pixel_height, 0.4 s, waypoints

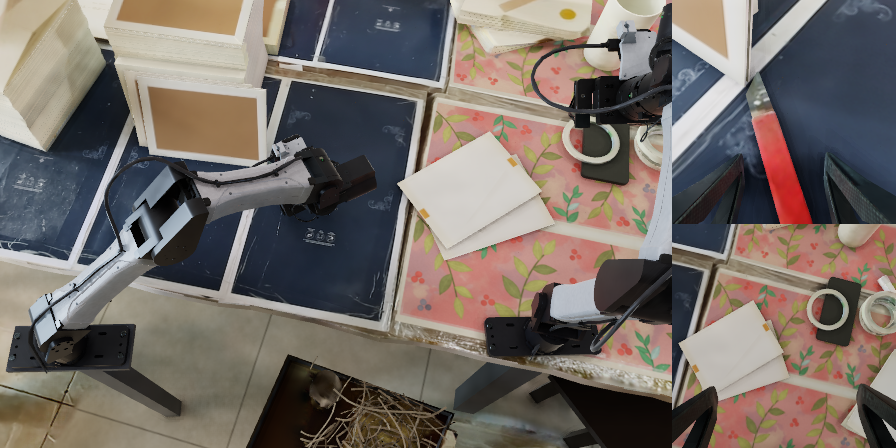R 419 718 538, 0 88 48, 100 -2 4, 98. L -69 1012 568, -30 76 57, 88 -1 47, 59. Camera 1026, 1 90 43, 100 -1 0

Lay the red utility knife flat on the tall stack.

L293187009498500502499
